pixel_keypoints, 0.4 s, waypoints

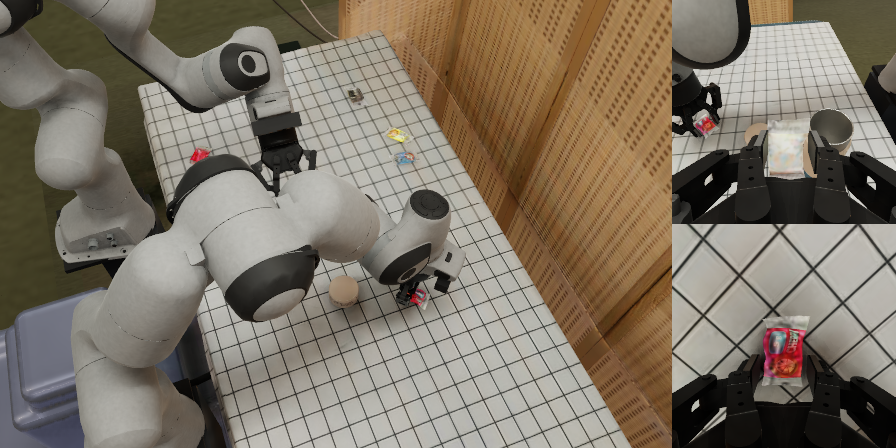R 158 143 1332, -1 54 84, -42 76 -49, 42. L -85 -50 1220, 24 97 10, -96 25 -11, 35. Camera 1218, 0 -54 -84

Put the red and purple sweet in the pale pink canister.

R579560502575594494572605510 L419406495433492463443487461
